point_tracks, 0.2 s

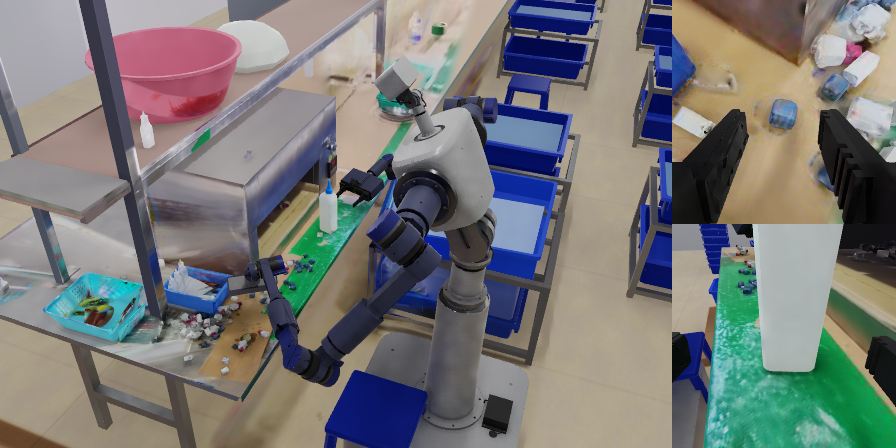R 38 -92 2372, -61 61 -50, -78 -36 51, 82. L -272 211 2002, -14 27 95, 97 -14 18, 31. Base. Camera 1354, 0 -83 -56
0: (364.3, 181.8, 2.432)
1: (356.5, 204.5, 2.346)
2: (335.5, 195.4, 2.398)
10: (252.3, 282.2, 1.888)
11: (259.9, 287.9, 2.007)
12: (244.1, 290.3, 1.997)
base: (0.000, 0.000, 0.000)

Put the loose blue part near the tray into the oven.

0: (368.4, 178.5, 2.435)
1: (360.7, 201.1, 2.349)
2: (339.7, 192.0, 2.401)
10: (252.7, 282.4, 1.892)
11: (260.4, 288.0, 2.011)
12: (244.8, 290.5, 2.002)
base: (0.000, 0.000, -0.001)
